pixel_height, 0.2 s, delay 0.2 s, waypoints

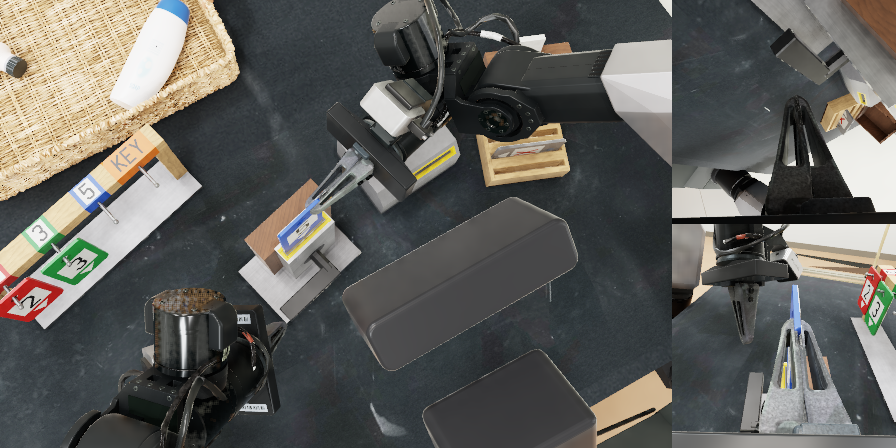R -17 601 149, -72 -1 -69, -69 0 72, 4. L -63 692 32, 33 84 42, -15 -39 91, 0. Camera 817, 0 98 21, 100 0 0

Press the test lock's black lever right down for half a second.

R319202214501501500496 L280324120500500500500
